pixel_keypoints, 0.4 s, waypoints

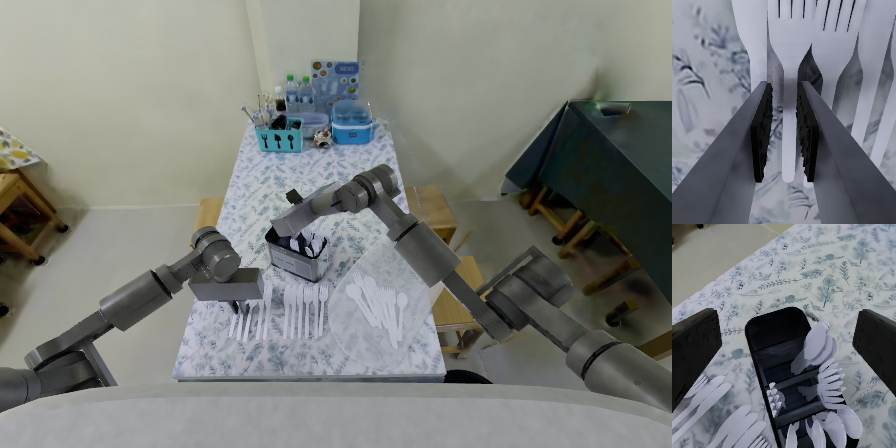R -129 -26 851, -51 7 86, 71 -53 47, 77. L -272 240 907, 0 66 75, 100 -2 2, 13. Base. Head 0 49. Camera 868, 0 -66 -76

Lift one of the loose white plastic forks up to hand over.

R468474492433497491464467495 L394594500409626500400626500 B500500501 E500500
